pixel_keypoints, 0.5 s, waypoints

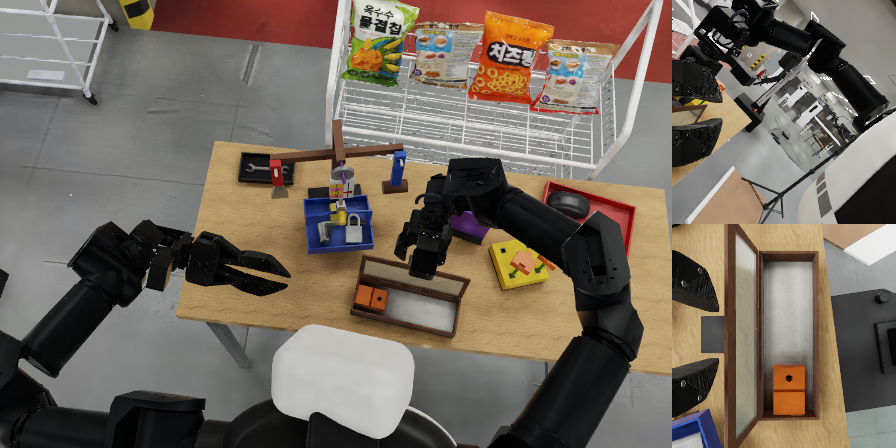R 176 80 1300, -5 49 87, -97 -22 7, 49. L -95 99 1061, 96 27 4, -27 91 33, 21. Camera 1328, 2 -39 -92

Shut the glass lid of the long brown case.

R590517500593560500567552499 L382556500444600501450566499
